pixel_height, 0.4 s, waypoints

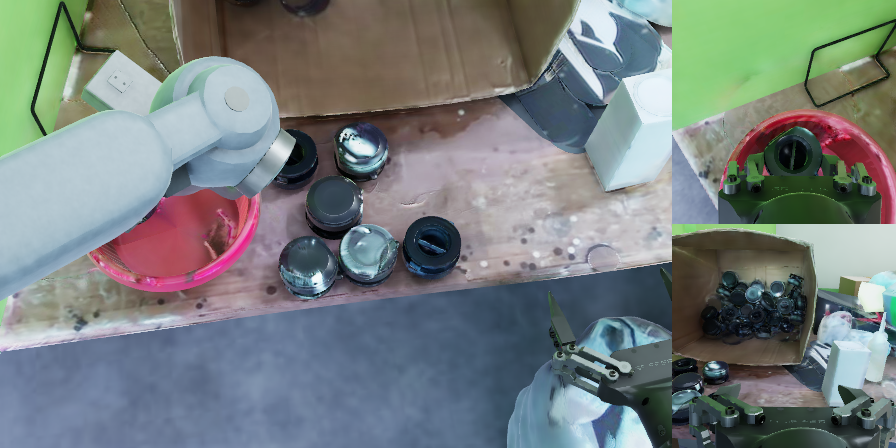R 241 816 329, -21 28 94, 98 0 22, 103. L -212 889 451, -41 88 24, 51 1 86, 60. Camera 967, 0 90 43, 100 0 0

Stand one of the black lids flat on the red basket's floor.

L129196076501500500486
